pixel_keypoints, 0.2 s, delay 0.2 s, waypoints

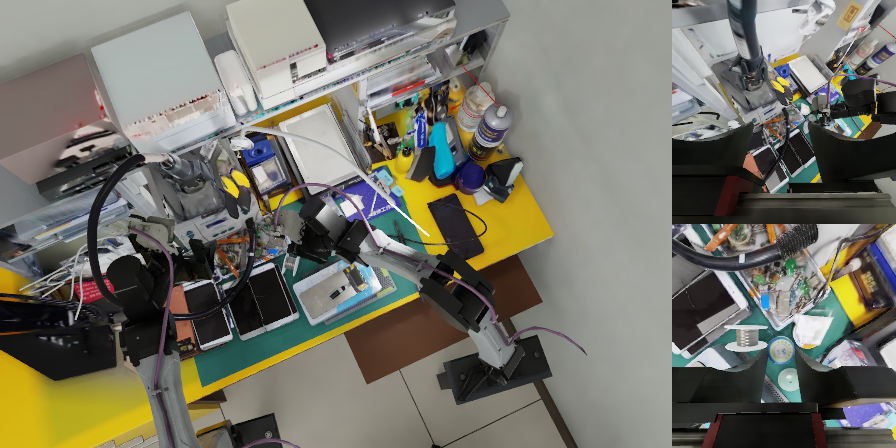R -71 52 1477, -63 9 77, 19 -94 27, 42. L -279 31 1217, 25 -75 61, 96 13 -24, 87. Camera 1463, -1 -27 -96

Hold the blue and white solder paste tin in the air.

R504527485470538489473527482 L333609499386539493337522493
